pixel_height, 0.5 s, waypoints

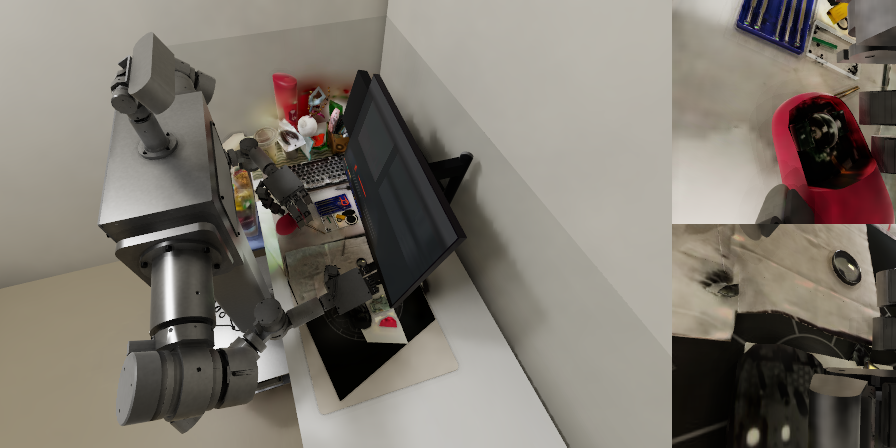R 48 927 445, -6 82 57, -99 -11 5, 70, tips -59 -52 145, -79 -134 144, -54 -150 141, -6 -90 64. L -152 900 660, -5 100 -7, 90 1 -44, 48, tips -57 82 129, -68 144 127, -40 155 127, -11 105 32. Camera 973, 0 82 57, 100 0 0

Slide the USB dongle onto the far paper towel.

R353277046500500500502t500500500m500500500r500500500 L292216071500500501499t500500500i500500500
